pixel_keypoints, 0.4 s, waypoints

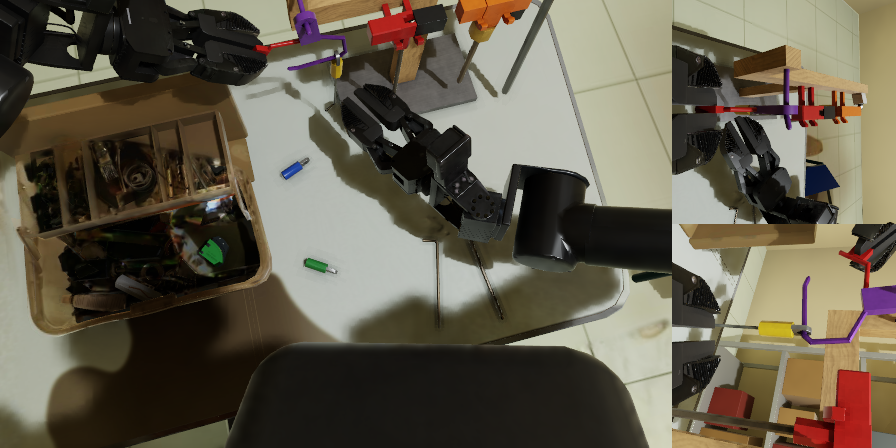R 31 -182 751, -64 -70 31, 75 -65 9, 11. L -100 -208 614, 78 -8 62, 25 95 -20, 7. Camera 780, 0 -23 -97

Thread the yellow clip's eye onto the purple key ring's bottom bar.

R584413493519344493537321494 L319221500419254501417233499
